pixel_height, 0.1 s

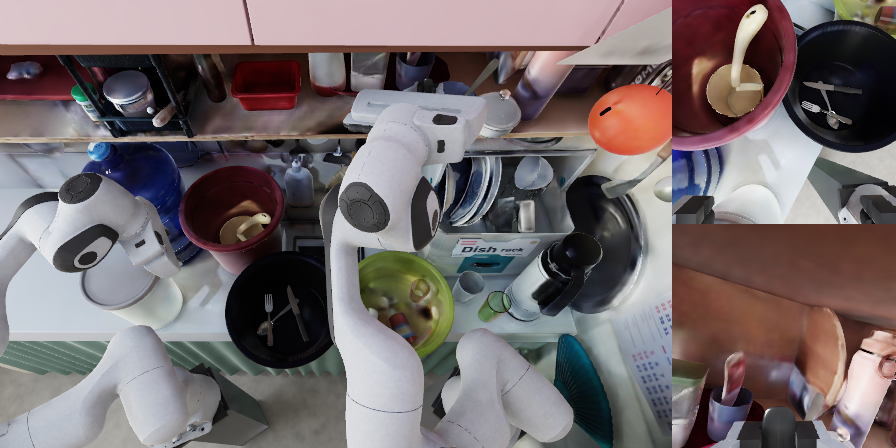R 151 442 515, 41 12 90, 89 -24 -38, 16. L -388 827 424, 18 98 10, 50 0 -87, 78. Camera 1233, 0 86 51, 100 0 0

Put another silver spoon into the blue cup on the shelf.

R450064832523505515495 L170247406500500500501
